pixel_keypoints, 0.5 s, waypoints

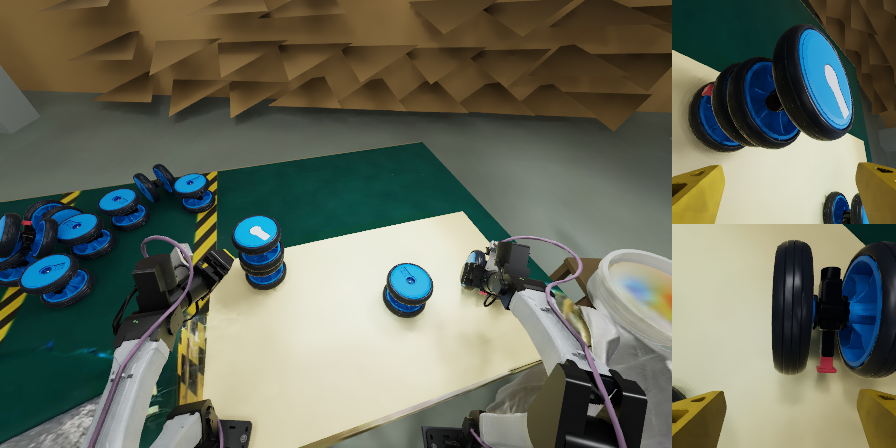R 423 155 799, 21 8 97, 94 26 -22, 73. L -290 109 700, 26 -31 91, 63 -66 -41, 73. Camera 842, 2 -68 -73

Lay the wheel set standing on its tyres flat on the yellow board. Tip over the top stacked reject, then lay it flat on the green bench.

R657586520630569516661583517 L381619579397540509404568543
